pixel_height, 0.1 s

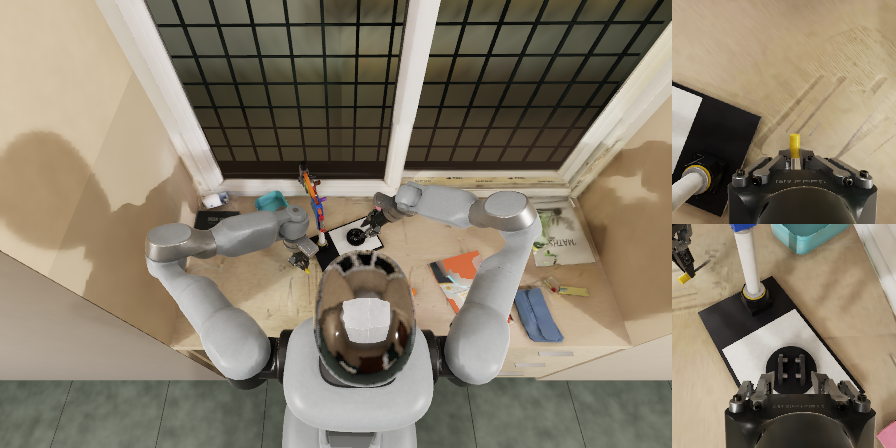R 71 1240 692, -50 86 9, 17 -1 99, 44. L -134 1261 552, 6 100 -6, -71 0 -71, 11. Camera 1309, -2 86 50, 100 2 0

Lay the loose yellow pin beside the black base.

R361231069500500500499 L305269041500500500489
